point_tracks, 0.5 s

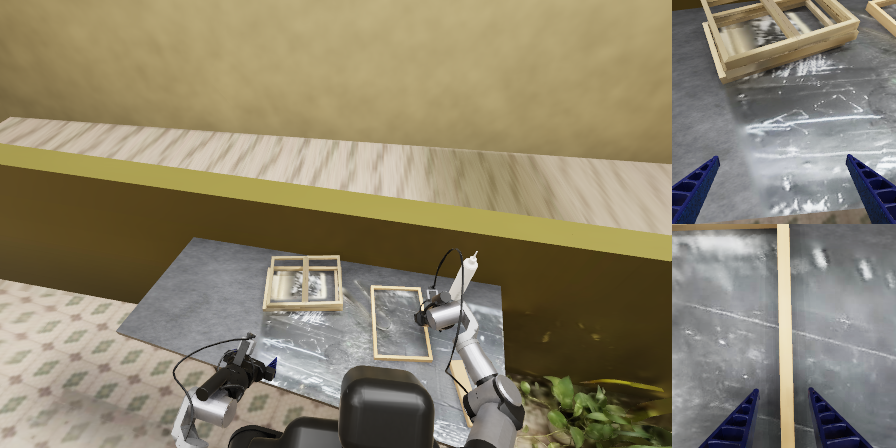R 353 383 1327, -2 29 96, 100 5 1, 41. L -245 424 1107, 27 -15 95, 93 28 -22, 103. Camera 1245, 3 -70 -71
0: (435.1, 321.3, 1.212)
1: (418.2, 321.2, 1.327)
2: (433.7, 321.9, 1.327)
10: (241.5, 374.1, 0.993)
11: (278.0, 360.3, 1.093)
12: (244.7, 346.4, 1.121)

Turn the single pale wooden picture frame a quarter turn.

0: (433.5, 321.4, 1.234)
1: (417.1, 321.2, 1.349)
2: (432.4, 321.9, 1.349)
